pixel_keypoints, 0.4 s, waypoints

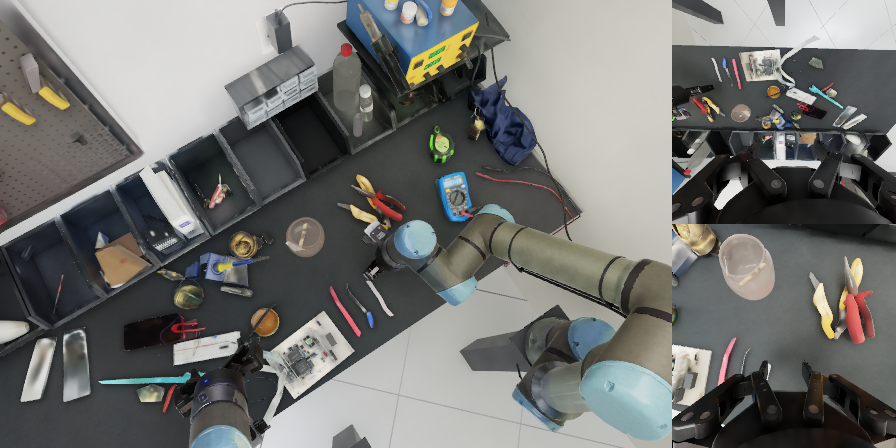R 110 101 1254, -16 22 96, 71 -65 27, 58. L -203 233 842, -24 -16 96, -84 52 -13, 87. Camera 1305, 0 -28 -96

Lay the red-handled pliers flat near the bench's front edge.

R563433536539478523551450530
